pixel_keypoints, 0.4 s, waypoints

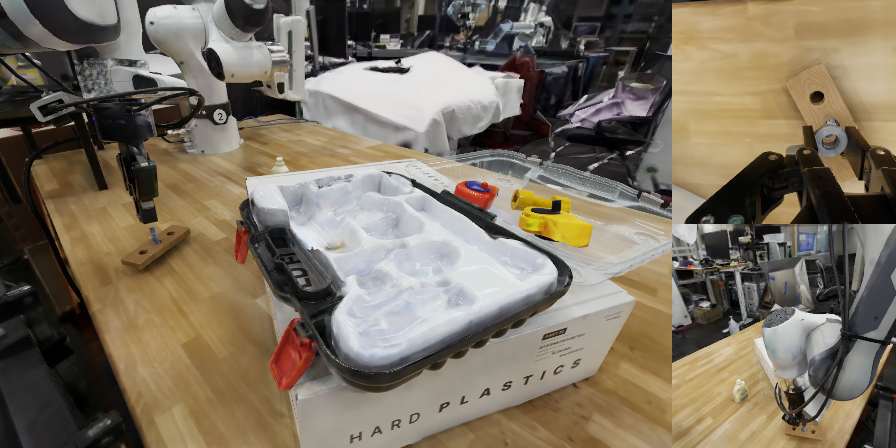R -300 -17 537, 2 94 34, -66 -24 72, 24. Camera 330, 0 -87 -50

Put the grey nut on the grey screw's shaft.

R298374511317491528314488496
